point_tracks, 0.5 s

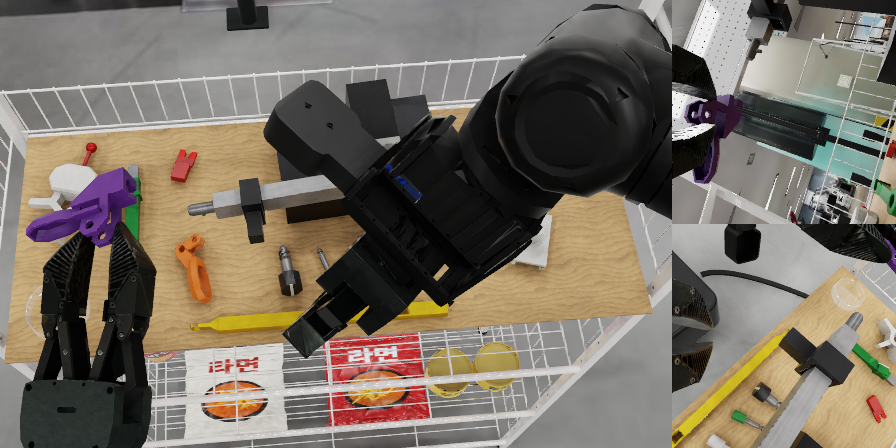R -24 87 668, -42 42 80, 58 -55 59, 11. L -186 11 626, 3 -98 20, -96 3 28, 22. Camera 774, 0 -43 -90
0: (371.9, 273.5, 0.571)
1: (296.4, 336.9, 0.658)
2: (318.6, 313.8, 0.677)
10: (90.7, 390.1, 0.602)
11: (81.6, 237.9, 0.632)
12: (127.7, 236.7, 0.620)

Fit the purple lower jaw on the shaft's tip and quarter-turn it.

0: (371.9, 273.8, 0.571)
1: (296.7, 336.8, 0.659)
2: (318.3, 314.2, 0.677)
10: (112.8, 410.6, 0.626)
11: (121.4, 260.6, 0.635)
12: (145.5, 263.5, 0.635)
